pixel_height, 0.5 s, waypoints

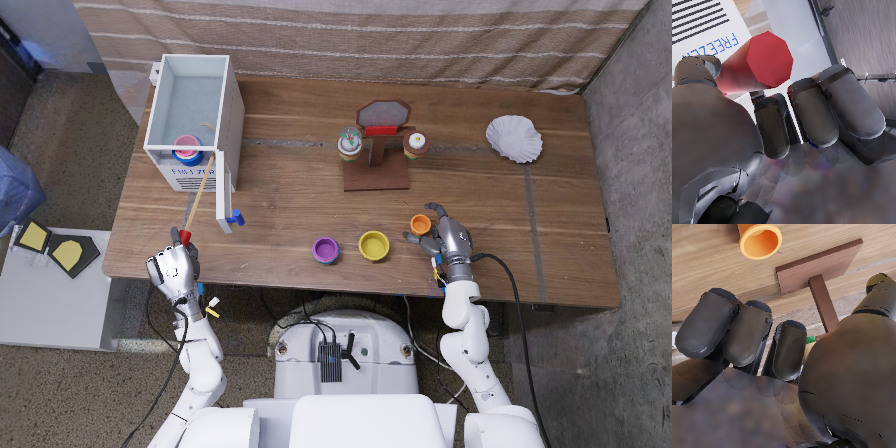R 226 1063 429, -53 71 47, -65 0 -76, 83, tips -61 -117 234, -63 -215 234, -22 -142 136, 2 -144 130, 17 -149 127. L -367 1031 373, -31 68 66, -58 -69 43, 27, tips -71 152 214, -71 189 216, -40 149 120, -16 154 117, 1 158 112. Camera 1221, 1 93 38, 100 -1 0

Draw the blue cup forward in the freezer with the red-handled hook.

R419225158500500500502t500499500i500500500m500500500l500500500 L184240187502504523487t500499500i500500500l500500500
